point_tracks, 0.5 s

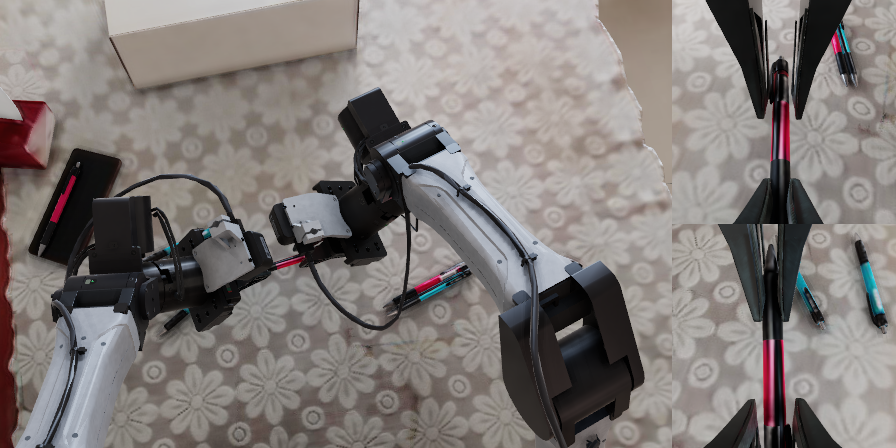R -36 36 868, -65 48 59, -38 -87 30, 19. L -94 56 852, 71 -8 70, 39 87 -30, 10. Camera 951, 0 -32 -95
0: (372.9, 204.6, 0.797)
1: (312.4, 267.9, 0.862)
2: (300.6, 239.5, 0.874)
10: (170.0, 285.0, 0.769)
11: (261.9, 281.8, 0.848)
12: (253.0, 259.6, 0.857)

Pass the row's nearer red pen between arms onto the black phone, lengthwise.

0: (394.9, 196.7, 0.793)
1: (333.7, 260.9, 0.859)
2: (321.3, 233.1, 0.870)
10: (133.2, 301.1, 0.783)
11: (224.1, 285.5, 0.865)
12: (217.1, 271.5, 0.871)
